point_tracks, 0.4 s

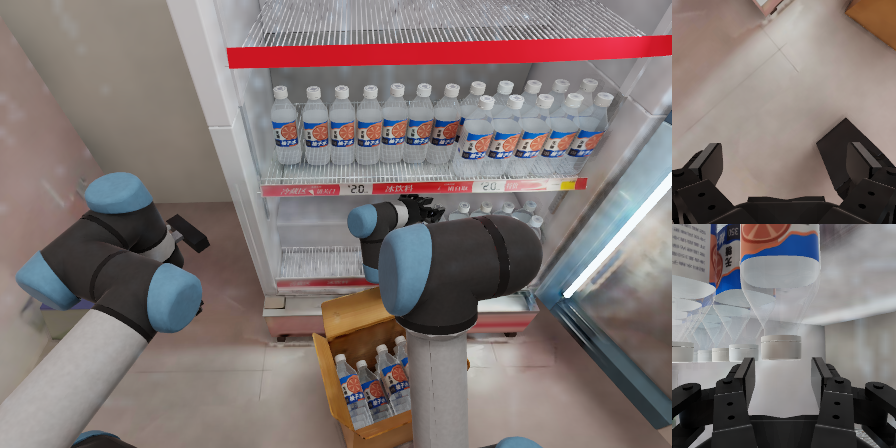R 283 -52 1018, 78 -16 60, -56 -61 56, 40. L -310 152 716, 2 68 73, 77 45 -45, 85. Camera 1216, -2 -67 -74
0: (406.3, 212.0, 0.946)
1: (441.3, 212.2, 1.002)
2: (426.5, 200.1, 1.035)
10: (160.9, 263.0, 0.629)
11: (198.8, 313.3, 0.693)
12: (169.0, 284.9, 0.740)

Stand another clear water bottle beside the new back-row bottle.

0: (405.5, 212.1, 0.940)
1: (440.8, 212.3, 0.996)
2: (425.9, 200.2, 1.030)
10: (160.9, 263.0, 0.629)
11: (198.8, 313.2, 0.693)
12: (169.0, 284.9, 0.740)
